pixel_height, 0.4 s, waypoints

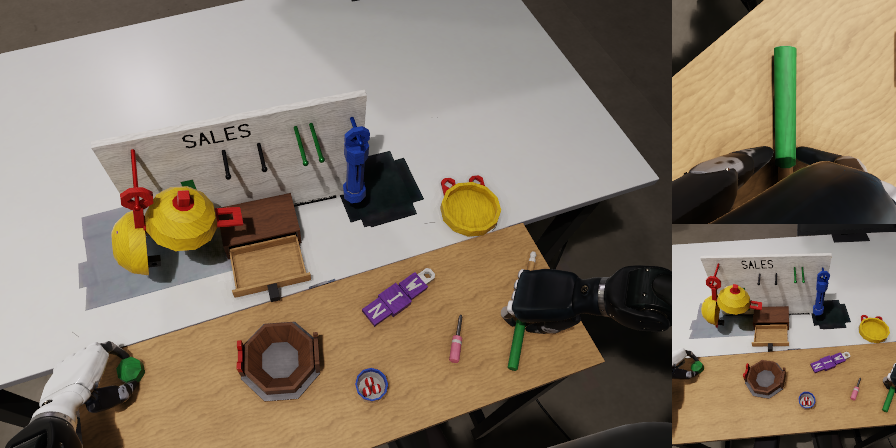R 301 857 302, -12 97 -22, -94 -4 33, 16, tips -31 89 169, -32 130 175, -32 98 117, -52 101 114, -69 103 109. L -321 848 229, 35 90 27, -41 -11 91, 35, tips -7 84 174, -7 139 185, 6 98 122, 25 101 123, 44 103 122. Camera 862, 0 87 50, 100 0 0

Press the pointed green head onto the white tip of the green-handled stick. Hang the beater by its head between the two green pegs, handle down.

R520324017500500500484t500501500 L128368027500501500465
